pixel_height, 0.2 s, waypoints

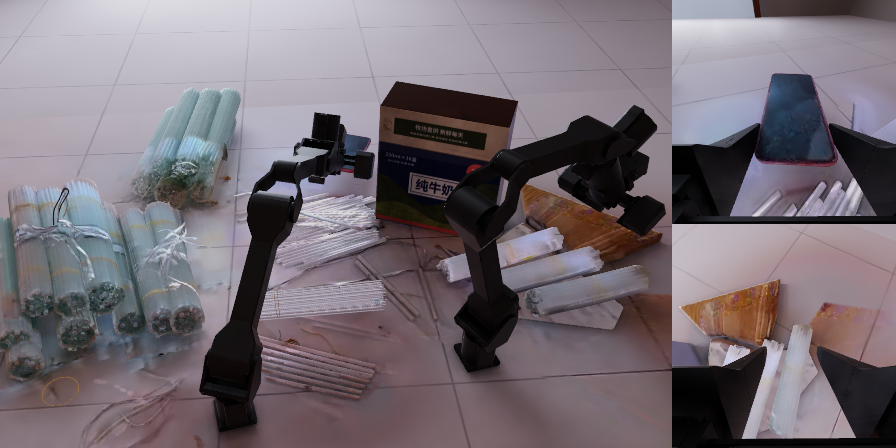R 513 751 978, 45 85 29, 56 -2 -83, 58. L 13 874 1353, 24 51 82, 96 -2 -27, 76. Camera 945, 0 62 79, 100 0 0

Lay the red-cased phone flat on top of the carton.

R614216194500500500501 L337145126499507497488
